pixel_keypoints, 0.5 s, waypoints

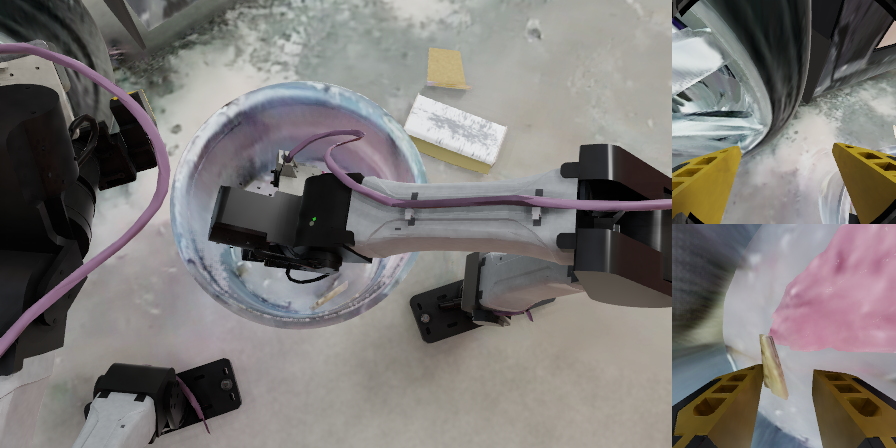R -77 26 742, -29 8 95, 95 13 28, 44. L -253 -101 545, -24 -61 75, 96 -29 8, 94. Camera 796, 1 -26 -96

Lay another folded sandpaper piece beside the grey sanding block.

R464521515420524514469533514 L225449500
